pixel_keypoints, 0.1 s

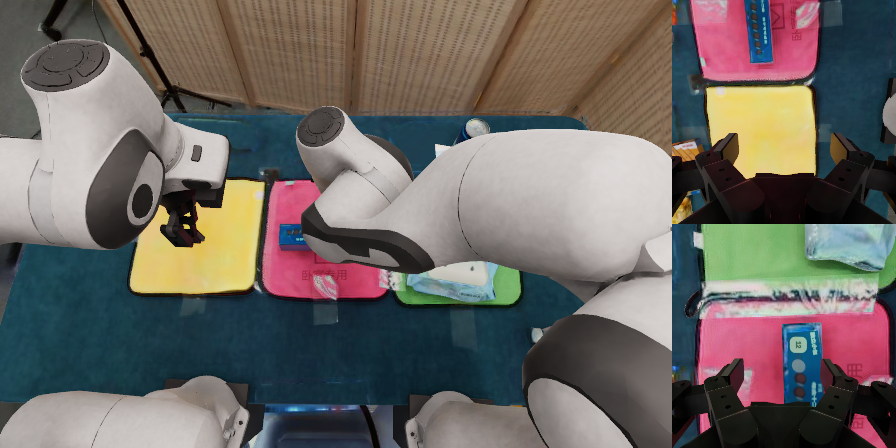R 42 -22 828, 19 34 92, -3 94 -34, 69. L -216 -20 629, 2 35 94, -5 94 -34, 82. Camera 880, 0 -34 -94

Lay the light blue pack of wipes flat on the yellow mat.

R545441501546452501545504505 L382446551402531546409455538
